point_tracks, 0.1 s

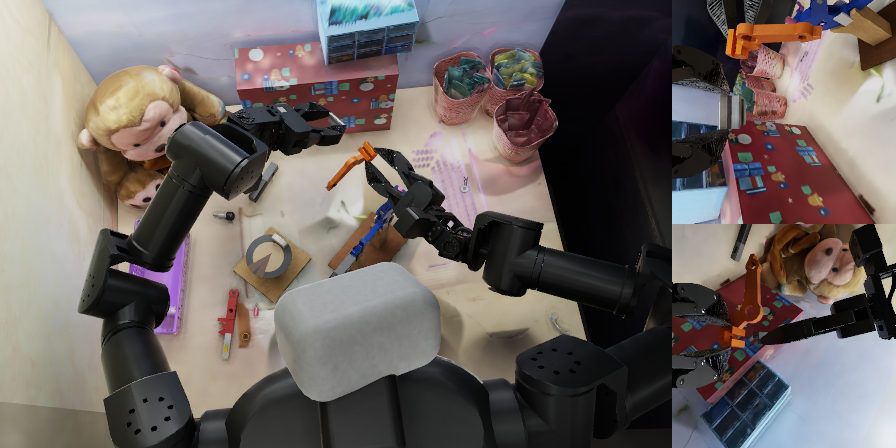R 75 -132 1105, -58 -69 44, 56 -73 -39, 25. L -3 -206 1117, 63 -25 73, -65 -68 34, 41. Camera 1266, -2 -35 -93
0: (413.0, 197.8, 1.052)
1: (367.5, 166.3, 1.114)
2: (380.9, 148.6, 1.096)
10: (293.1, 128.3, 1.029)
11: (324.6, 111.5, 1.127)
12: (344.6, 130.4, 1.107)

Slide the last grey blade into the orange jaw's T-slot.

0: (412.9, 197.9, 1.053)
1: (371.1, 161.5, 1.109)
2: (377.1, 153.6, 1.102)
10: (300.1, 133.8, 1.022)
11: (338.2, 122.7, 1.113)
12: (344.8, 129.0, 1.106)
